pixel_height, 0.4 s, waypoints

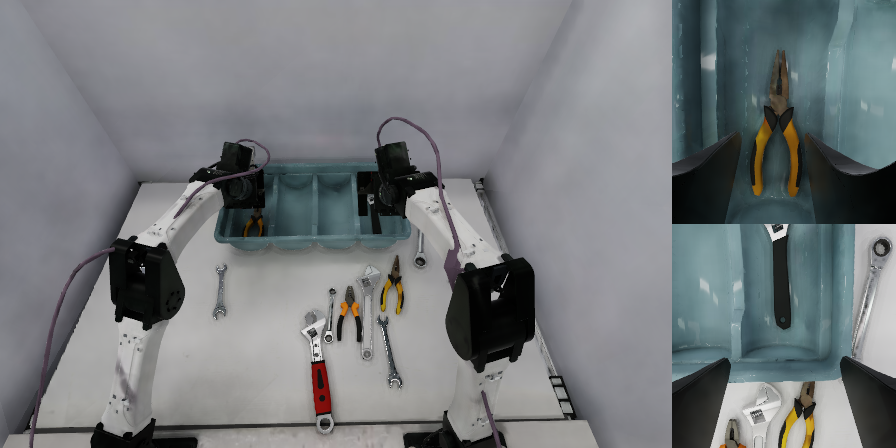R 123 635 552, -1 74 68, 100 -1 2, 92. L -241 707 631, -5 75 66, 100 1 6, 55. Camera 799, 0 79 62, 100 0 0

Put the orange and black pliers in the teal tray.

R385208164500500500501 L257201161502501500492
